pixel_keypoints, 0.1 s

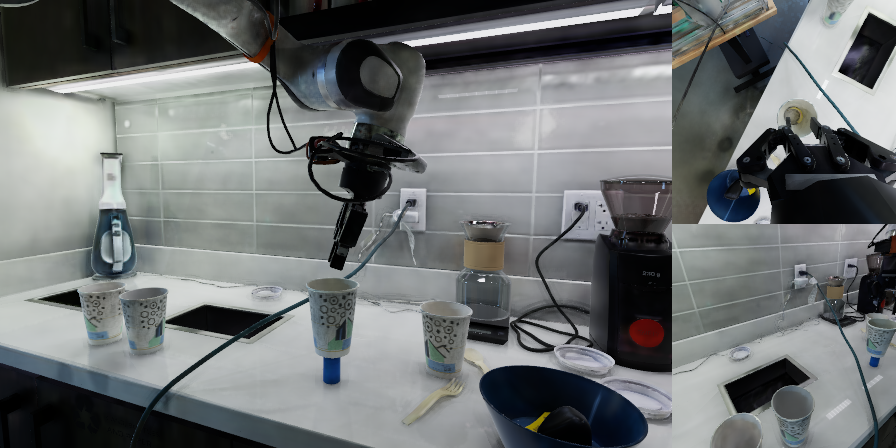R 1 59 618, -31 95 6, -9 -9 99, 36. Camera 327, 0 -99 -10

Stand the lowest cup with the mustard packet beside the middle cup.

R524452500502560505499550497
